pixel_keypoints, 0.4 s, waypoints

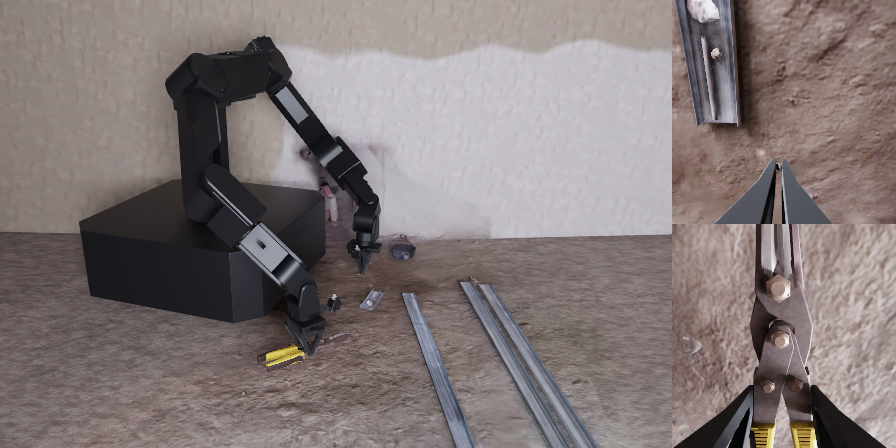R -75 304 1527, 5 92 38, 55 29 -78, 43. L 86 149 1975, -5 95 29, -94 -15 30, 5. Camera 878, 0 -94 -34

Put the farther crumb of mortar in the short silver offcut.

R467620500468680489472685511 L536525482531578477535580478
